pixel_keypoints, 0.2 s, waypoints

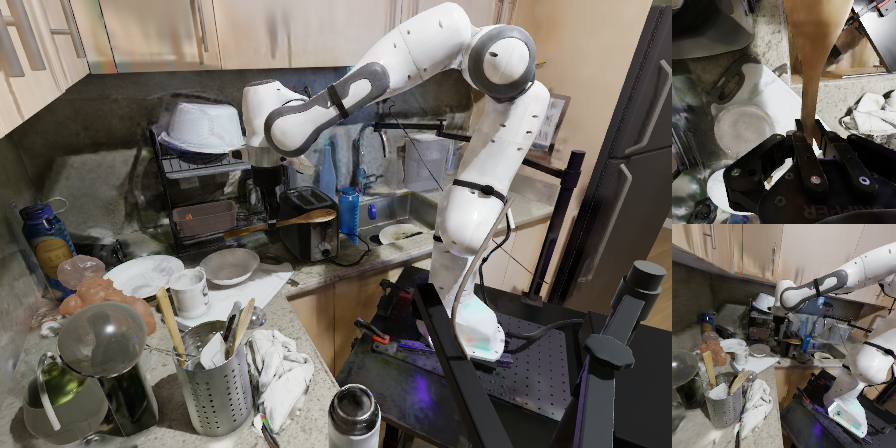R -168 -1 912, -2 86 50, 36 47 -80, 19. Camera 818, 0 -89 -46

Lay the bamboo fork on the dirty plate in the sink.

R456401537458461528458467544
